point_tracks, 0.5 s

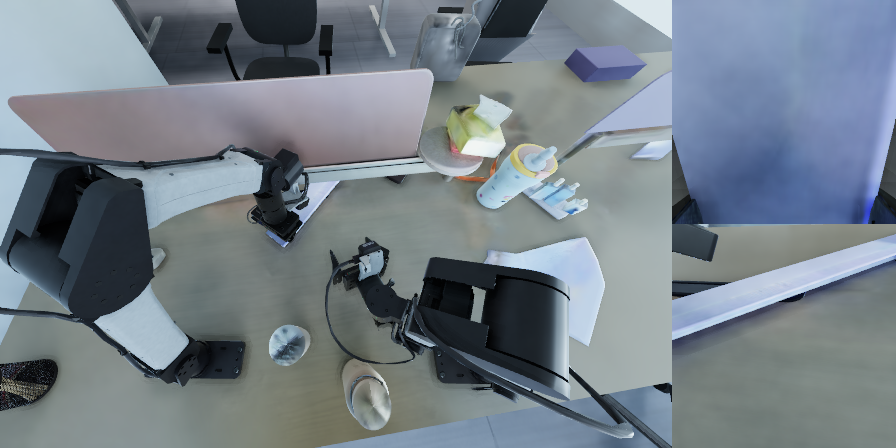R 37 63 559, -39 -73 57, 92 -31 23, 98. L -153 20 605, -6 49 87, 83 51 -23, 68. Camera 578, 1 -44 -90
0: (373.1, 290.8, 0.491)
1: (329.0, 256.6, 0.545)
2: (370.7, 241.1, 0.572)
10: (272.5, 207.0, 0.501)
11: (293.2, 239.5, 0.595)
12: (268.8, 223.1, 0.615)

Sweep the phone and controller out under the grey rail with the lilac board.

0: (373.1, 290.8, 0.491)
1: (329.0, 256.6, 0.545)
2: (370.7, 241.0, 0.573)
10: (287.7, 204.7, 0.510)
11: (299.2, 239.7, 0.601)
12: (284.8, 216.7, 0.630)
